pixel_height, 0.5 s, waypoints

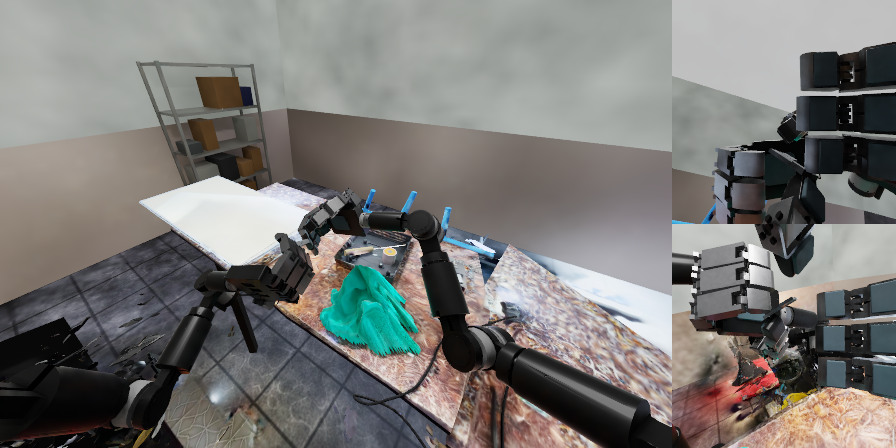R -81 366 510, -57 14 -81, 38 -82 -42, 33, tips -110 -66 130, -102 -104 131, -79 -123 130, -55 -140 122. L -78 383 449, 35 -22 91, 39 -85 -36, 1, tips -111 74 123, -86 83 112, -60 96 111, -38 115 105. Base. Camera 601, 0 55 83, 100 0 0

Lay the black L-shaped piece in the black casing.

R296245215500500500499t500500500i500500500m500500500r500500500 L305252218500500500499t500499501i500500500m500500500r500500500 B500500500
